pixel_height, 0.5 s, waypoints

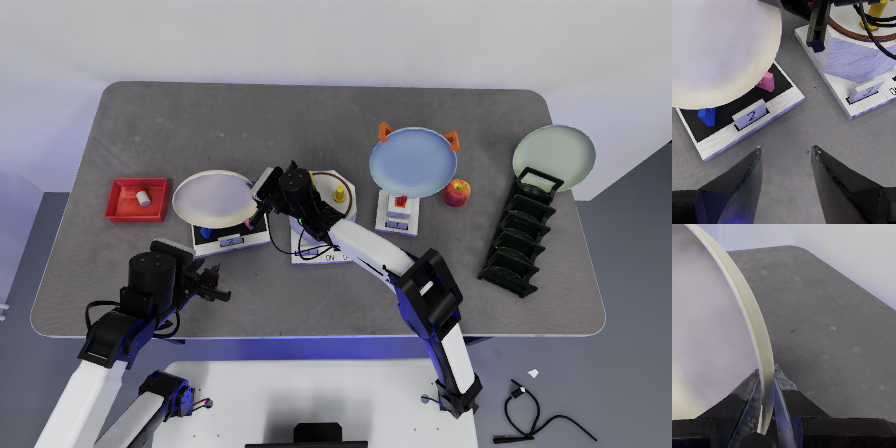R -168 783 451, -76 36 54, 53 -13 84, 6. L -223 734 238, 24 71 66, 94 -1 -34, 30. Camera 942, 3 91 41, 100 -3 0

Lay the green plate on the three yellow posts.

R251184156499500499524 L209265208500500500501
